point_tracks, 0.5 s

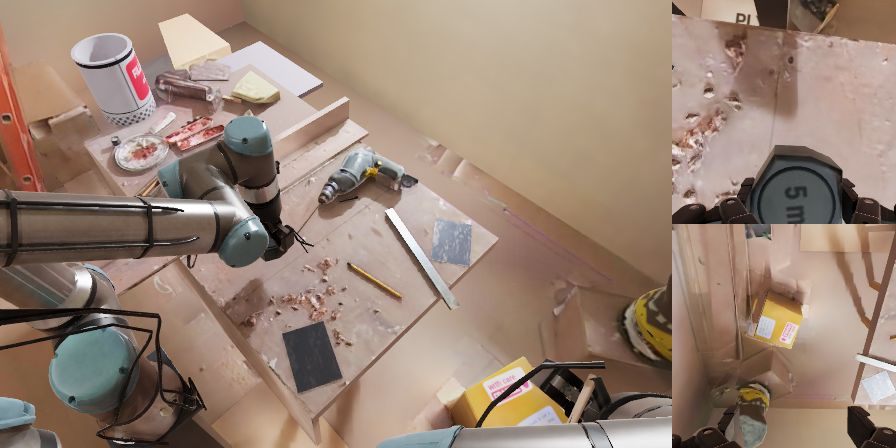R 259 193 406, 34 28 90, -69 -57 45, 88. L -145 41 937, 0 61 79, -76 -51 39, 67. Camera 852, 0 -61 -79
0: (642.8, 448.5, 0.299)
1: (662.3, 470.9, 0.382)
2: (553.4, 382.8, 0.430)
10: (263.2, 207.9, 0.842)
11: (256.9, 232.2, 0.955)
12: (284.7, 253.0, 0.920)

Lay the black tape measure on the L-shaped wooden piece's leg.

10: (263.2, 205.7, 0.838)
11: (263.3, 235.1, 0.943)
12: (278.4, 246.4, 0.924)
